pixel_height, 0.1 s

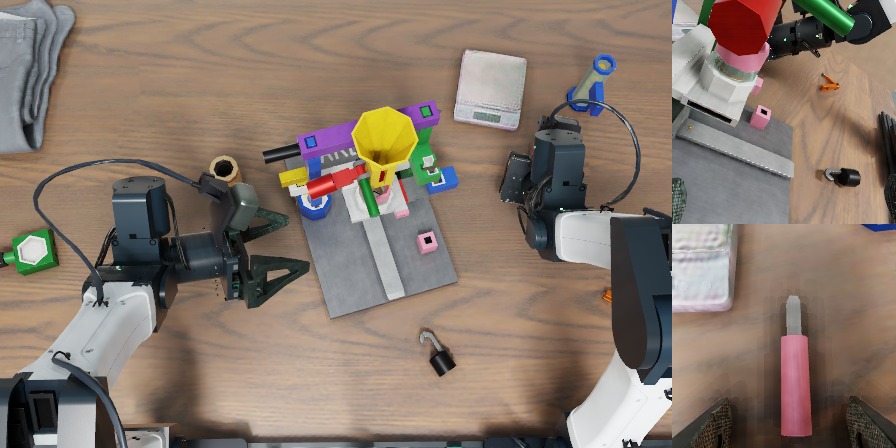R 300 911 409, 14 71 69, 98 0 -20, 54. L -58 774 241, 94 25 22, 32 -49 -81, 90. Camera 925, 0 95 33, 100 0 0

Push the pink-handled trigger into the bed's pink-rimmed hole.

R535158015501499501501 L289244151500500500501
